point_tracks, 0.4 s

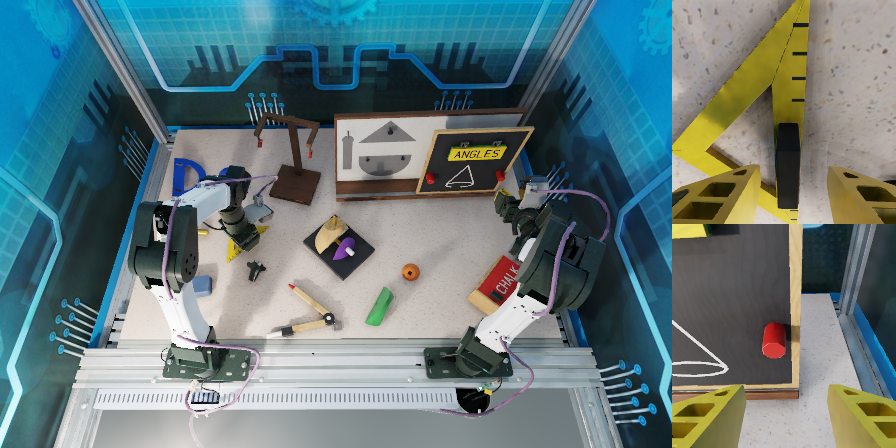R 470 -84 1006, -4 -71 71, 100 -2 3, 45. L -255 46 1050, 1 51 86, 73 58 -35, 37. Camera 961, -1 -50 -87
0: (530.3, 224.6, 0.922)
1: (500.3, 192.9, 1.006)
2: (524.4, 192.4, 1.007)
10: (234.0, 217.8, 0.947)
11: (250.9, 246.6, 1.041)
12: (237.7, 234.5, 1.060)

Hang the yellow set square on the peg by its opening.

0: (530.2, 224.5, 0.922)
1: (500.1, 192.9, 1.006)
2: (524.4, 192.3, 1.007)
10: (235.0, 218.6, 0.955)
11: (252.1, 246.1, 1.050)
12: (239.2, 234.2, 1.069)
